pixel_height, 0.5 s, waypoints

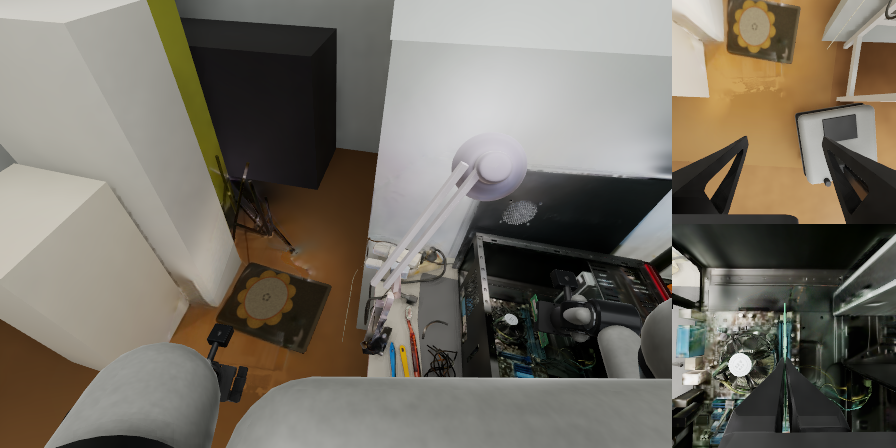R 512 696 353, 11 88 47, 97 0 -22, 2. L -255 753 234, 6 94 33, 98 -1 -17, 89. Base. Camera 790, 0 72 70, 100 -1 0

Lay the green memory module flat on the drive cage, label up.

R572301198498530501498 L225378037 B500500500
